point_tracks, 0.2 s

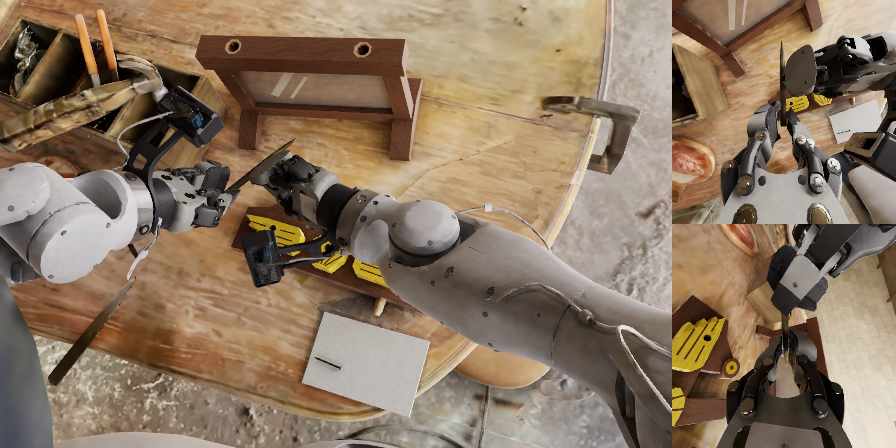R -93 -67 816, -78 -39 49, -10 -69 -72, 8. L -135 -39 793, 52 -15 84, 76 53 -38, 8. Camera 851, -23 -33 -92
0: (336.2, 207.5, 0.757)
1: (265.0, 179.7, 0.826)
2: (260.9, 163.2, 0.806)
10: (152.8, 205.0, 0.692)
11: (234.6, 198.6, 0.787)
12: (218.7, 187.0, 0.798)

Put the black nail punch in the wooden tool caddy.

0: (336.3, 207.6, 0.758)
1: (266.5, 185.8, 0.834)
2: (259.3, 156.6, 0.799)
10: (152.9, 205.2, 0.692)
11: (232.3, 197.2, 0.789)
12: (221.0, 188.9, 0.797)
